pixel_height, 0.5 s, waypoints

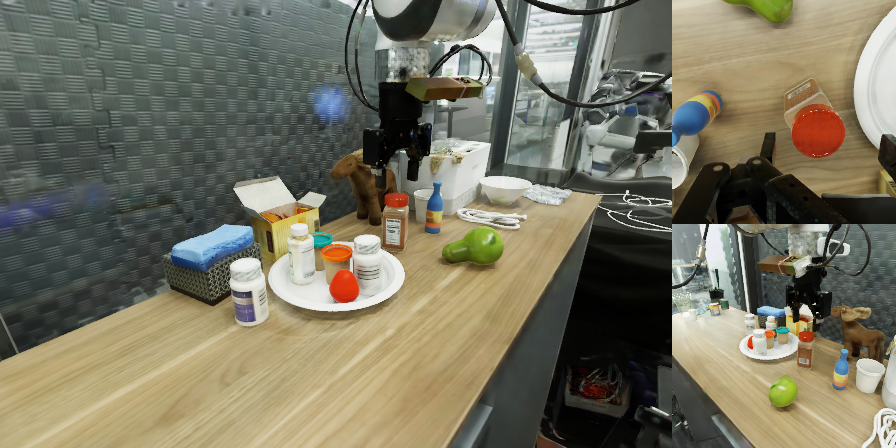R 106 166 608, 0 100 0, -81 0 -59, 72. Camera 298, -1 37 93, 100 3 0

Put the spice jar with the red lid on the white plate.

R396194111499497499499
